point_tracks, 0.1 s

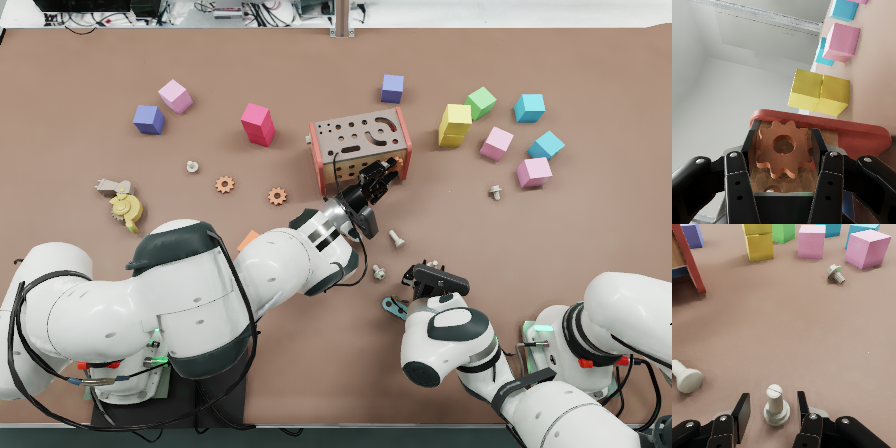R 248 112 1026, 26 -47 84, 94 31 -12, 45. L 147 -147 1041, 76 -63 14, 21 45 87, 51. Camera 1040, 0 -35 -94
0: (429.6, 296.9, 0.925)
1: (420.6, 263.5, 1.030)
2: (445.1, 271.7, 1.022)
10: (357.9, 196.4, 1.024)
11: (393.8, 175.2, 1.072)
12: (391.5, 159.7, 1.010)

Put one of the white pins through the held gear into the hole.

0: (430.9, 295.6, 0.930)
1: (421.0, 263.2, 1.036)
2: (445.4, 271.0, 1.028)
10: (357.9, 196.4, 1.023)
11: (393.1, 171.0, 1.054)
12: (392.2, 164.3, 1.027)
